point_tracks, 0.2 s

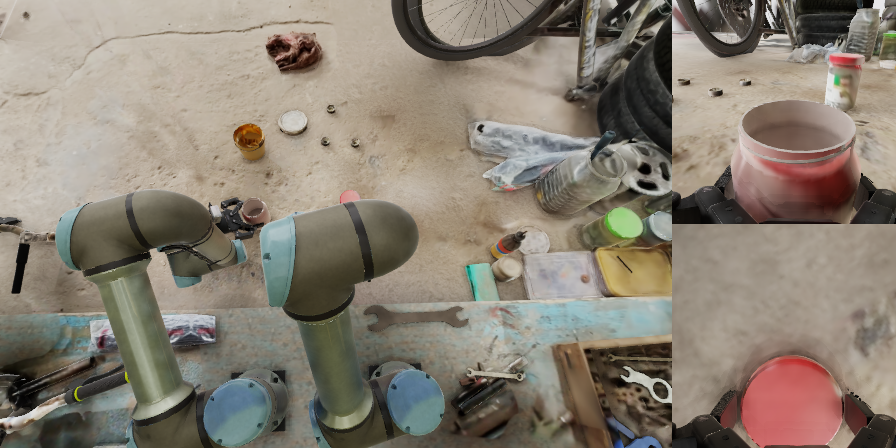R -96 121 1161, -2 37 93, -89 -43 15, 87. L -262 -35 1173, 82 -26 50, 46 82 -33, 85. Camera 1132, 2 -38 -93
0: (305.0, 249.3, 1.050)
1: (321.4, 267.5, 1.153)
2: (293.2, 253.2, 1.169)
10: (223.1, 222.9, 1.113)
11: (264.4, 226.4, 1.156)
12: (252.3, 201.0, 1.190)

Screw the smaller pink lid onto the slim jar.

0: (305.1, 249.4, 1.053)
1: (321.2, 267.4, 1.156)
2: (293.6, 253.3, 1.172)
10: (223.1, 222.9, 1.113)
11: (263.5, 224.5, 1.158)
12: (253.1, 202.9, 1.188)
